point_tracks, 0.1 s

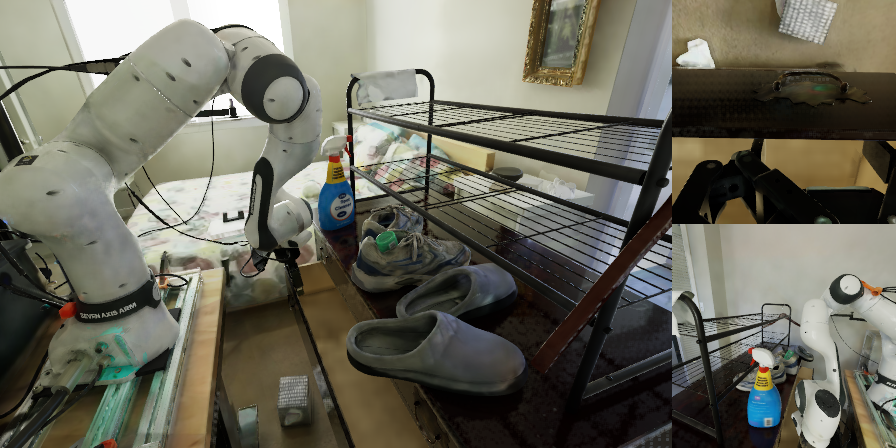R -121 201 1046, 20 88 43, -32 -35 88, 81. Camera 427, -7 -91 -42
0: (288.2, 255.3, 0.994)
1: (301.6, 295.6, 1.001)
2: (294.6, 279.0, 1.090)

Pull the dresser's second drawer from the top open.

0: (272.6, 260.8, 0.986)
1: (275.2, 304.0, 0.987)
2: (270.4, 285.7, 1.075)
